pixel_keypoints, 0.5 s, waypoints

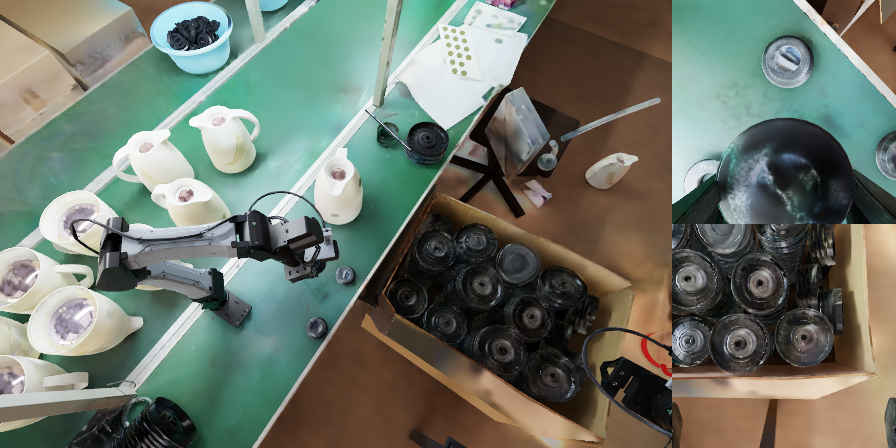R 526 280 588, 26 2 97, 85 47 -24, 98. L -61 100 846, 38 32 87, 21 88 -42, 58. Camera 959, 0 -43 -90

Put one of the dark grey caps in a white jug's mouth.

R848793500 L467452402491489431484470411
